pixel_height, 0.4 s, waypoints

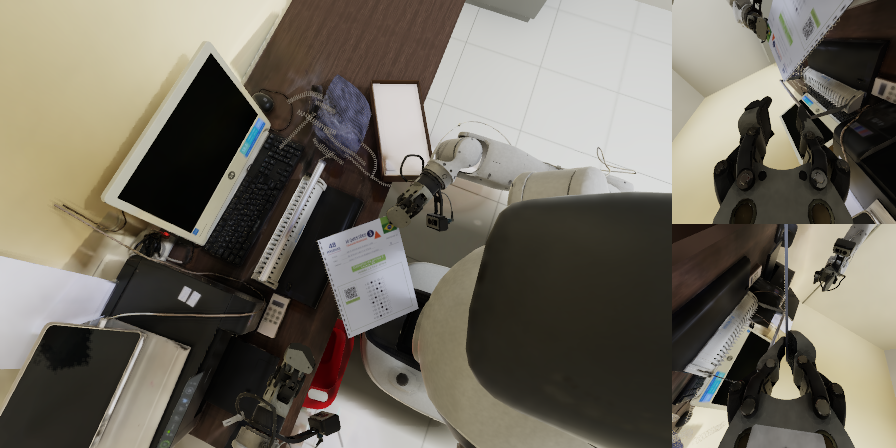R 136 770 202, -70 11 -71, 26 -88 -40, 2. L -78 686 -89, 38 33 87, -41 90 -16, 32. Camera 960, 0 97 25, 100 0 0

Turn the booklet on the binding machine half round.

R378225233530450509498 L308342274505536525499
